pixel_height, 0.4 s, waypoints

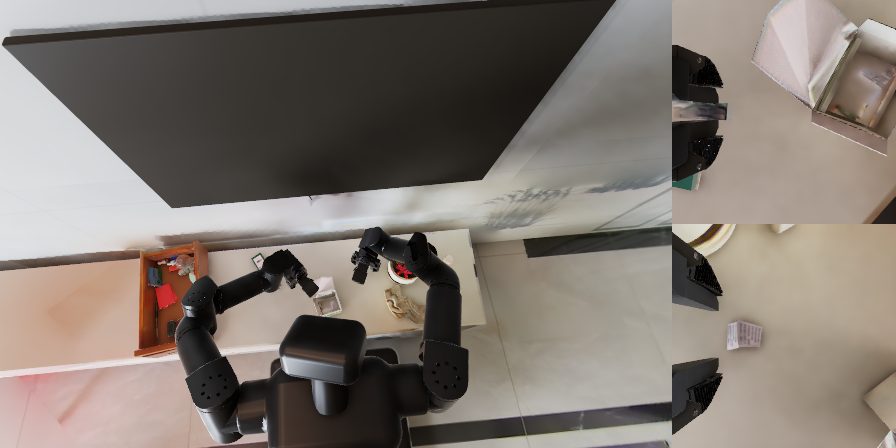R 108 1405 414, -1 100 0, -93 -1 37, 48. L -174 1370 342, 0 100 1, -72 0 -70, 16. Camera 1456, -1 92 40, 100 1 0

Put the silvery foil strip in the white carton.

R365266051500500500501 L302281152500453491494
